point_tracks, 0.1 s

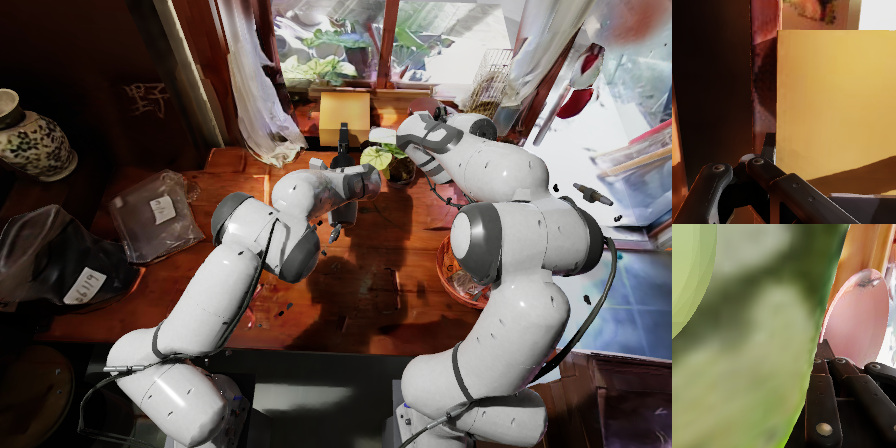R 286 -280 1220, -9 -26 96, -8 -96 -27, 2. L 25 -297 1346, 2 -88 48, 0 -48 -88, 84. Camera 1156, 0 -48 -88
0: (447.3, 130.7, 1.104)
1: (433.3, 132.8, 1.223)
2: (433.1, 125.1, 1.217)
10: (343.2, 162.6, 1.289)
11: (344.0, 121.7, 1.301)
12: (343.4, 143.2, 1.392)

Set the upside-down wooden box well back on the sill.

0: (447.2, 130.7, 1.104)
1: (433.2, 132.5, 1.222)
2: (433.1, 125.5, 1.217)
10: (342.2, 162.5, 1.290)
11: (343.6, 126.3, 1.321)
12: (343.1, 139.5, 1.377)
